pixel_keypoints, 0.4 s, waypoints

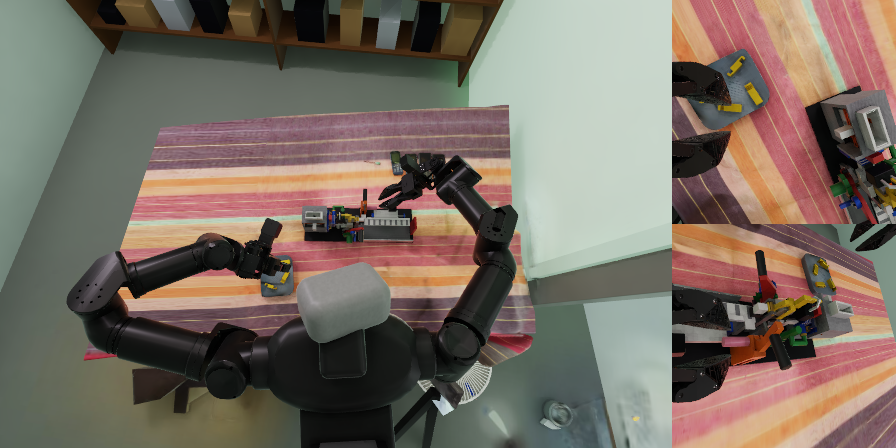R 172 -83 1232, -70 37 61, 2 -85 53, 28. L -185 138 1113, 21 15 97, 90 35 -25, 29. Camera 1286, -2 -30 -96

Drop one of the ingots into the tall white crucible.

R571447500545477498545458502 L430589533449589534434577530
